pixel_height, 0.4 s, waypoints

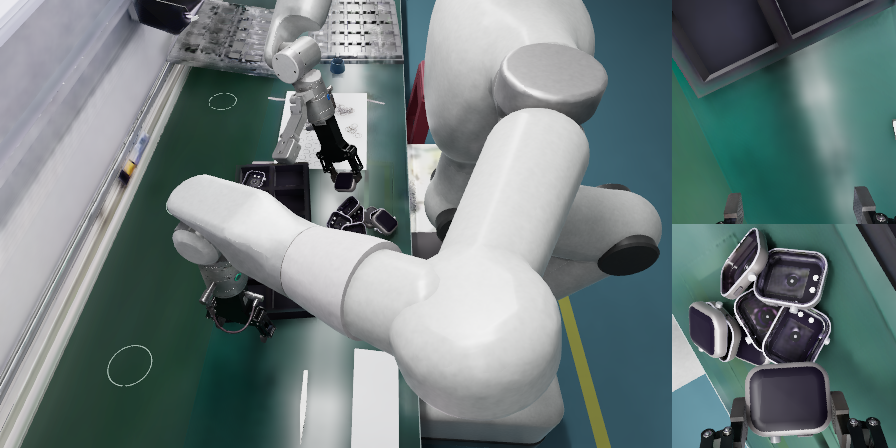R 19 727 748, 35 90 -27, -79 44 44, 52. L -150 704 377, 0 100 1, 95 0 -32, 71. Camera 818, 0 77 64, 100 0 0

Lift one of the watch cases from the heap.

R344172093498502500486 L242327115500500500500
